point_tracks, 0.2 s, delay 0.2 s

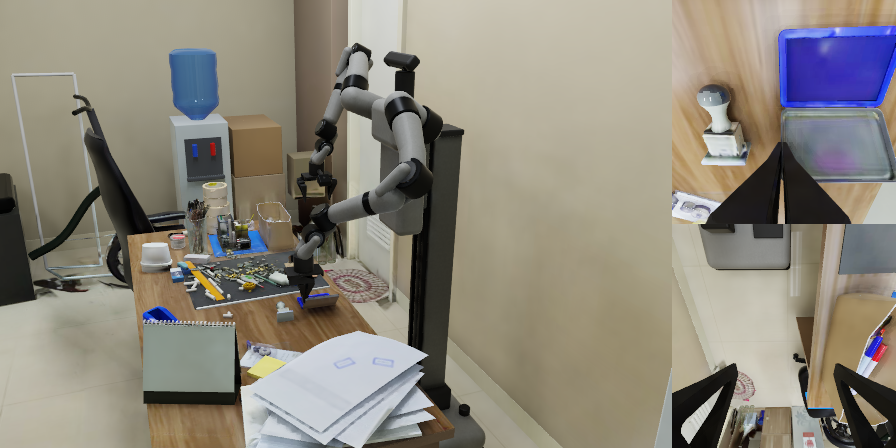R -70 -96 2240, 0 94 34, -95 11 -30, 89. L -90 213 1744, 1 95 33, 96 -10 26, 1. Base. Camera 847, 0 -94 -34
0: (316.6, 166.0, 2.199)
1: (331.1, 196.3, 2.257)
2: (302.7, 199.3, 2.224)
10: (303.5, 259.8, 1.704)
11: (308.1, 298.3, 1.746)
12: (300.8, 299.2, 1.741)
base: (0.000, 0.000, 0.000)

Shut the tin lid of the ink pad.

0: (316.6, 166.0, 2.199)
1: (331.2, 196.3, 2.257)
2: (302.6, 199.3, 2.224)
10: (299.7, 253.4, 1.746)
11: (307.0, 294.3, 1.757)
12: (300.2, 295.2, 1.752)
base: (0.000, 0.000, -0.001)
